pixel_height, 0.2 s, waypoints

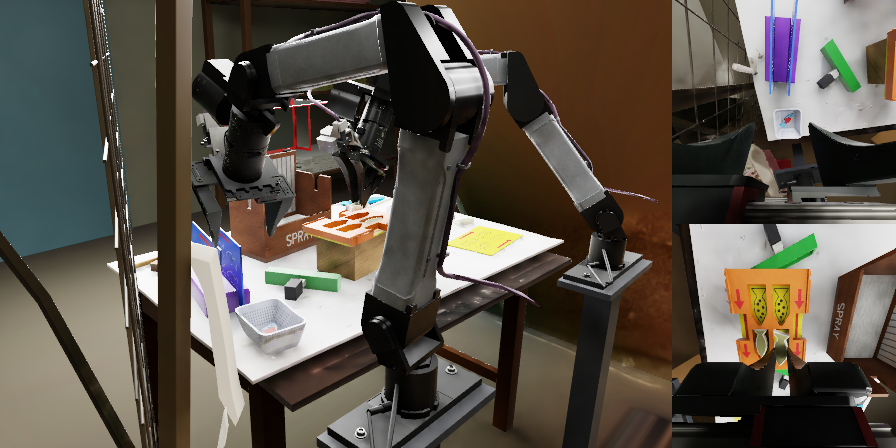R 43 293 1064, -35 86 -37, -75 -2 66, 17. L -143 264 789, -27 87 42, 85 0 53, 85. Camera 427, 0 31 95, 100 1 0

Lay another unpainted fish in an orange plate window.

R358200133501499501485 L242231162500500500499
